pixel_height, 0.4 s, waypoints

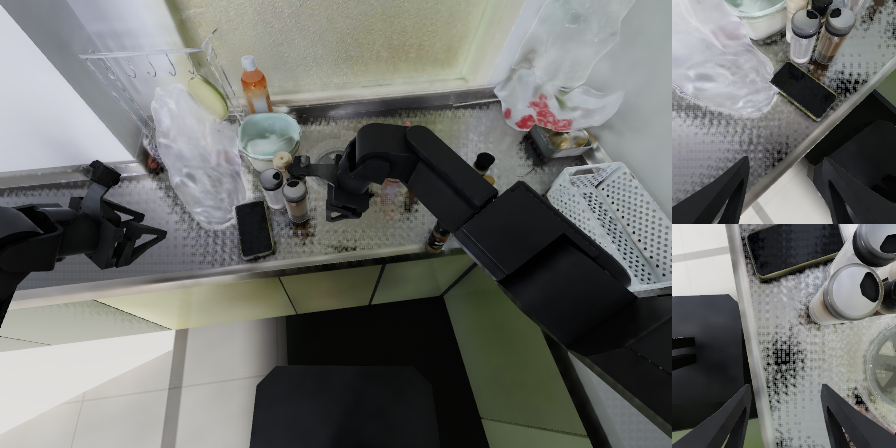R -9 496 321, -40 92 1, 3 0 100, 54. L -316 437 242, 37 77 53, 82 0 -57, 55. Base. Camera 639, 0 87 49, 100 0 0

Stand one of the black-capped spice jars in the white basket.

R332206143500500500499 L148227201500500500501 B520503500
